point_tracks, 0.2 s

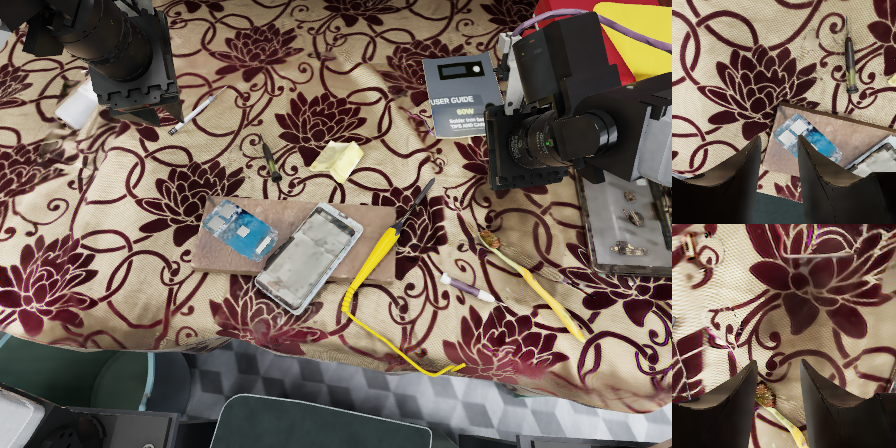R 234 -68 556, 4 -11 99, 99 -12 -5, 32. L -209 -137 490, -3 -2 100, 98 -18 3, 27. Camera 558, -3 -43 -90
0: (545.6, 173.6, 0.437)
1: (484.9, 177.4, 0.557)
2: (522.7, 172.8, 0.555)
10: (115.0, 78.8, 0.370)
11: (184.6, 109.1, 0.491)
12: (146.8, 115.6, 0.490)

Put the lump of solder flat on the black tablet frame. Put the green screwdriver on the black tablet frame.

0: (516.3, 159.9, 0.431)
1: (459.9, 160.4, 0.550)
2: (498.9, 156.0, 0.548)
10: (67.5, 88.4, 0.357)
11: (152.4, 113.2, 0.477)
12: (113.4, 118.0, 0.477)
